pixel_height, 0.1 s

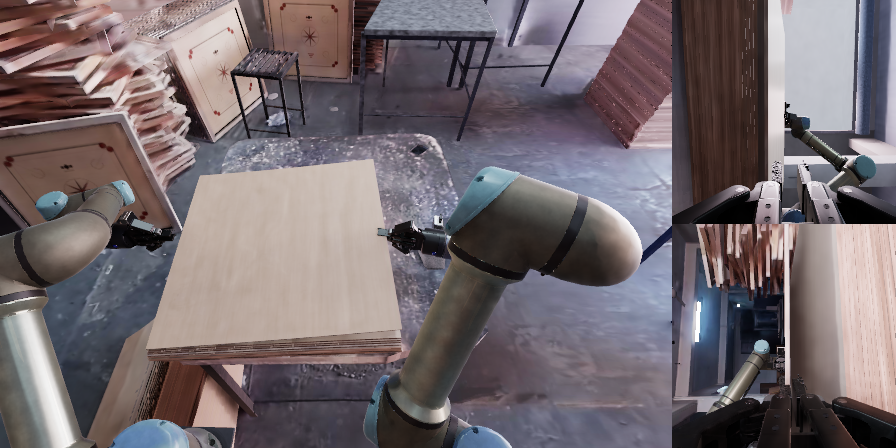R 118 778 612, -97 3 25, 3 100 0, 5. L -517 798 632, 100 -3 -3, -4 -100 -1, 15. Camera 895, -2 77 64, 100 2 0

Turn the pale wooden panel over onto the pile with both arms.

R382234117500499497497 L163236098499497500508
